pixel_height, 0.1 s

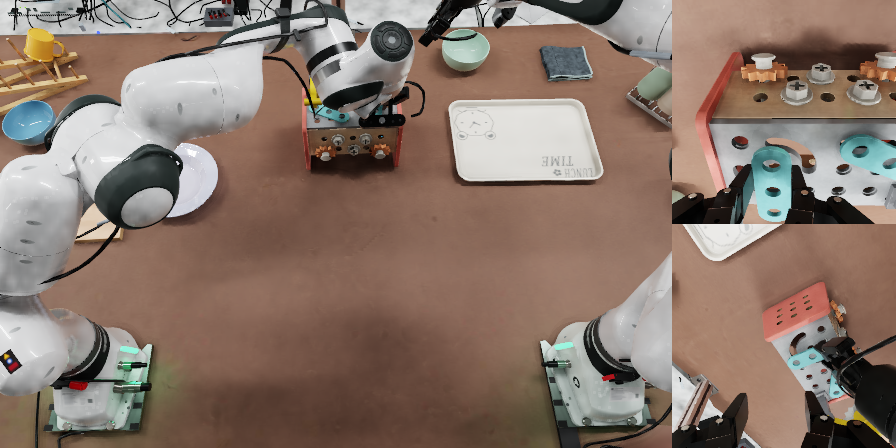R 178 687 776, -36 92 16, -42 -1 -91, 52. L 74 858 733, -2 91 41, -100 -1 -2, 34. Camera 1049, -2 90 44, 100 2 0

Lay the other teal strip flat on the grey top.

R430032362500500500501 L375105188500500500466
